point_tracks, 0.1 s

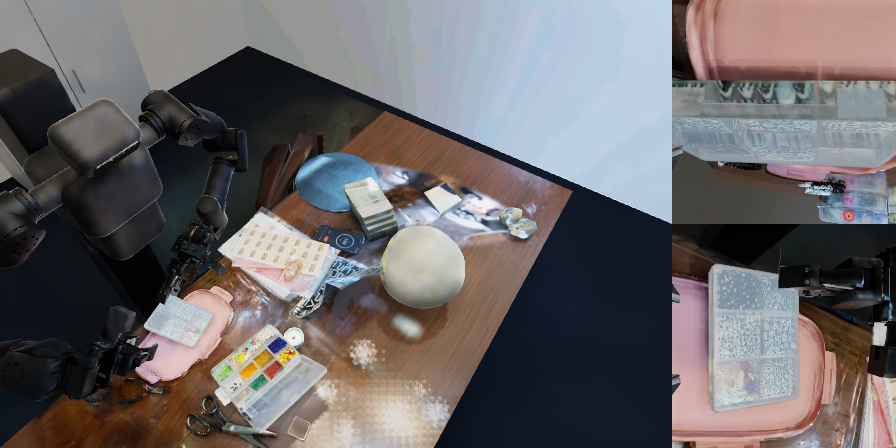R -487 310 1074, 15 3 99, 93 34 -15, 45. L -507 227 1262, -38 90 -22, -7 -26 -96, 42. Camera 1148, 1 -64 -77
0: (112.6, 359.7, 0.955)
1: (133.2, 341.1, 1.079)
2: (155.4, 350.9, 1.069)
10: (184.6, 263.1, 1.289)
11: (161.5, 299.1, 1.233)
12: (170.9, 300.9, 1.292)

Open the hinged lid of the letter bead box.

0: (114.7, 359.6, 0.963)
1: (135.5, 340.9, 1.086)
2: (157.0, 350.3, 1.077)
10: (185.7, 261.3, 1.290)
11: (162.8, 297.3, 1.235)
12: (172.2, 299.2, 1.294)
